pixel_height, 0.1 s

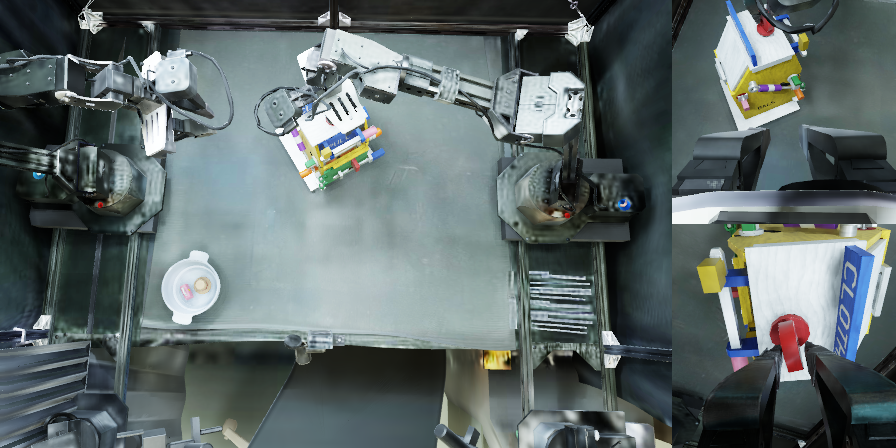R 5 812 364, 1 100 4, -49 -3 87, 14. L -202 738 311, 65 76 6, 11 -1 -99, 22. Camera 1064, 1 98 19, 100 -1 0

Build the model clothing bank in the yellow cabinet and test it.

R334111253500561503499 L209123327500500500499
